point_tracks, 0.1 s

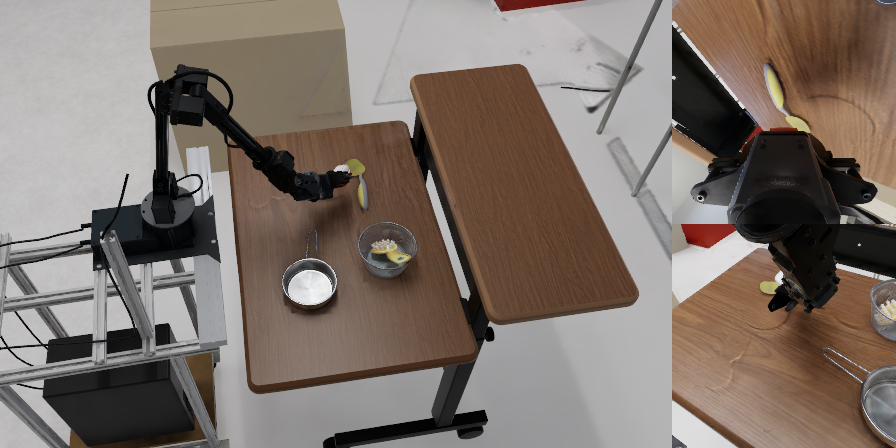R 3 -90 1339, 53 -9 84, -83 12 54, 25. Camera 1091, 0 -60 -80
0: (303.5, 181.6, 1.238)
1: (346.8, 177.6, 1.327)
2: (328.3, 181.1, 1.351)

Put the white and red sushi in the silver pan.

0: (308.0, 189.6, 1.210)
1: (343.3, 185.4, 1.310)
2: (335.5, 190.0, 1.319)
